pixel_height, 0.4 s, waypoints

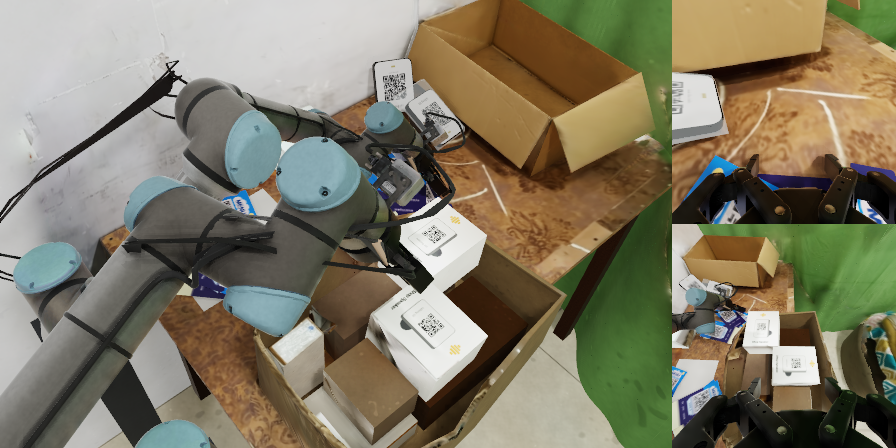R 87 694 518, 35 88 31, 65 1 -76, 88. L 265 1122 1090, 53 83 17, 31 0 -95, 88. Camera 1126, 0 76 65, 100 0 0

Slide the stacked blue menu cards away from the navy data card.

R396261431500500500501 L434181004500490501499
